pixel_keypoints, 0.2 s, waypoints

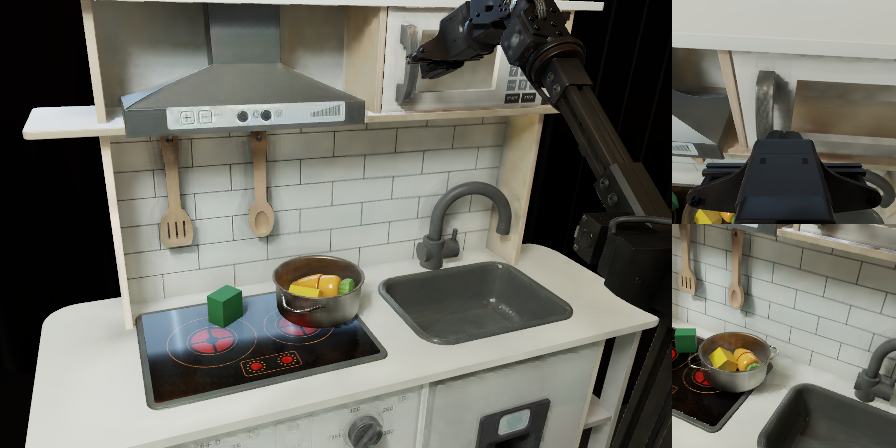R 112 -184 659, -39 8 92, 90 -16 40, 1. Camera 466, 3 -92 -39

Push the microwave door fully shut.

R665214487572276472616272500
